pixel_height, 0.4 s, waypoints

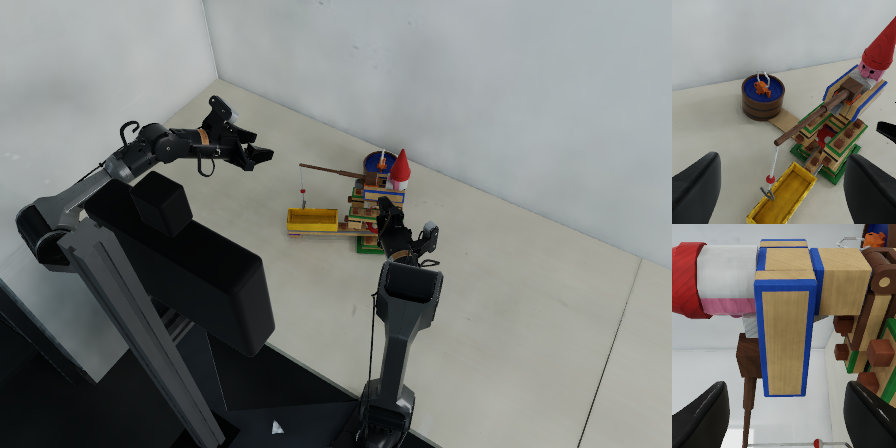R 102 984 793, -23 2 97, -1 100 -2, 60. L -169 827 845, 73 50 46, 57 -8 -82, 64. Camera 1176, -1 79 61, 100 1 0

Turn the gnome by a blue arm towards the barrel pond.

R377197192503498500501 L259146349500500500501
